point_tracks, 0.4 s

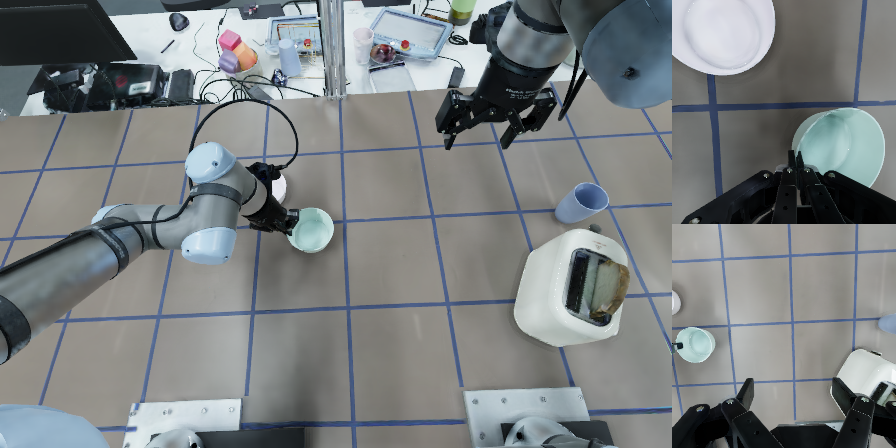R 227 -129 514, 3 42 91, 100 -1 -3, 87. L -122 18 789, 29 39 87, 96 -16 -25, 3. Camera 799, -5 -41 -91
0: (508.8, 85.5, 0.405)
1: (441.7, 146.1, 0.516)
2: (507.9, 144.9, 0.512)
10: (264.1, 210.7, 0.684)
11: (291.8, 230.4, 0.786)
12: (283.4, 231.8, 0.792)

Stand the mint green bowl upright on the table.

10: (310.0, 210.5, 0.694)
11: (331.4, 230.1, 0.796)
12: (323.9, 231.3, 0.801)
